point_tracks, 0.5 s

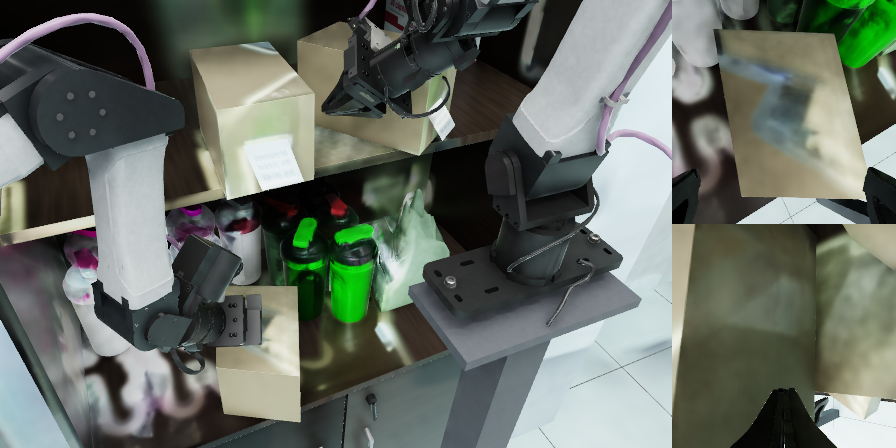R -5 -151 690, -73 28 63, 69 29 66, 0. L -161 144 797, 13 18 98, 99 -7 -12, 86. Camera 830, 3 -79 -61
0: (407.5, 62.4, 0.615)
1: (326.3, 102.7, 0.684)
2: (337.1, 109.6, 0.697)
10: (195.9, 321.5, 0.680)
11: (261.7, 319.9, 0.791)
12: (192.6, 323.2, 0.803)

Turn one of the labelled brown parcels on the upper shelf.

0: (407.5, 62.0, 0.615)
1: (326.3, 102.5, 0.683)
2: (337.1, 109.4, 0.697)
10: (188.2, 302.4, 0.613)
11: (254.6, 332.7, 0.715)
12: (188.4, 300.9, 0.738)
